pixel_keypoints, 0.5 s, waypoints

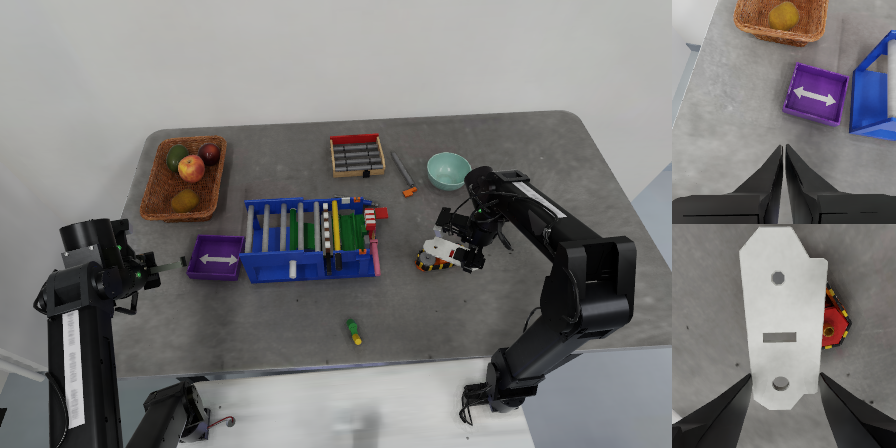R 303 74 884, 3 57 82, 46 -74 50, 52. L -346 85 722, -11 0 99, 97 -21 11, 0. Camera 865, -1 -57 -82

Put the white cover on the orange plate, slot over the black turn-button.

R644499522630551531629534510 L287582500320567500309570500
